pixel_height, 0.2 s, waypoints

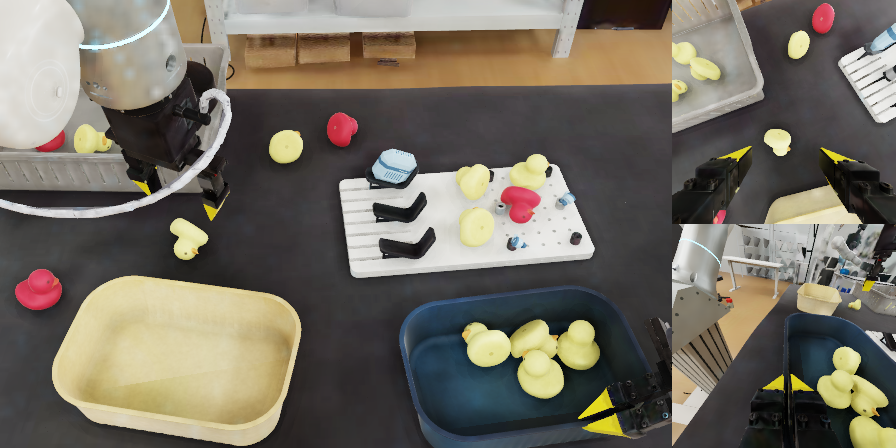R 241 628 307, -77 64 -4, -13 -10 99, 5. L -182 583 561, 5 99 12, 91 0 -41, 76. Camera 683, -1 75 67, 100 1 0

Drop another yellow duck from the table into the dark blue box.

R596422054500500500495 L174204085500499500501
